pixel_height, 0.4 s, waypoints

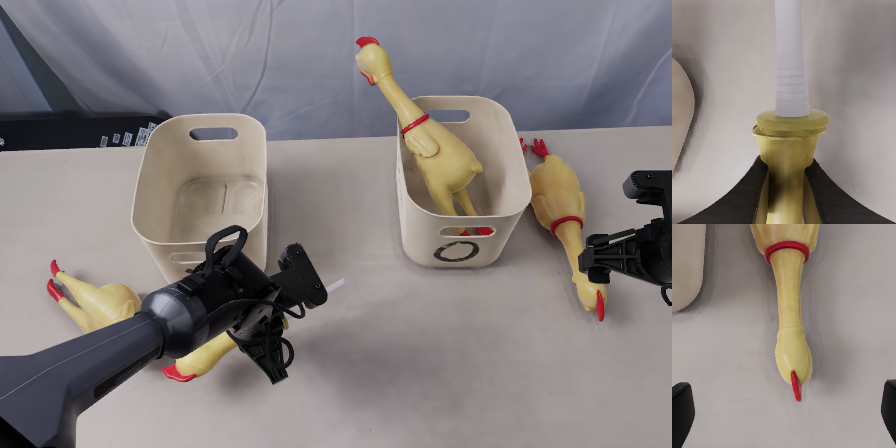R 360 569 382, 0 87 49, 100 0 0, 99. L -104 657 338, -5 95 30, 47 29 -84, 17. Camera 727, 0 79 61, 100 0 0

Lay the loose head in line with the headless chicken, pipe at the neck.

R629261158500500500501 L249354071499444499483
